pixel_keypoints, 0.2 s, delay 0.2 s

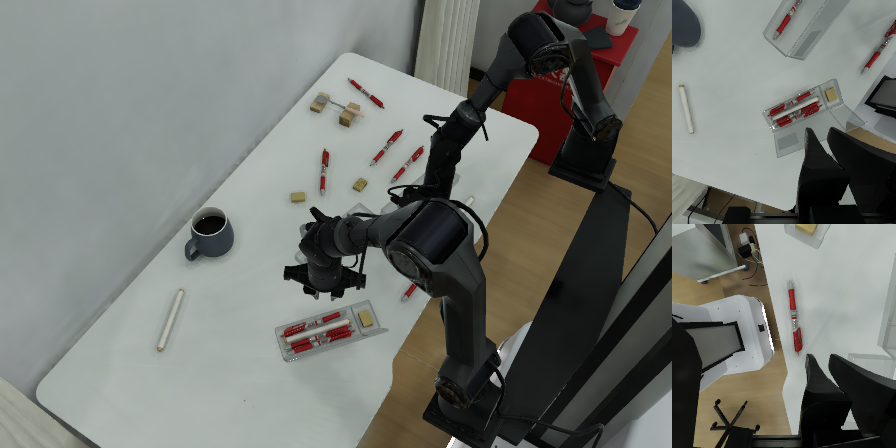R 196 18 1385, -5 73 68, -73 -49 48, 23. L -19 126 1213, 0 47 88, 99 10 -6, 23. Camera 1232, 0 -58 -82

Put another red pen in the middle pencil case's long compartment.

R591488505595560501575545503 L495600445498639453472640444
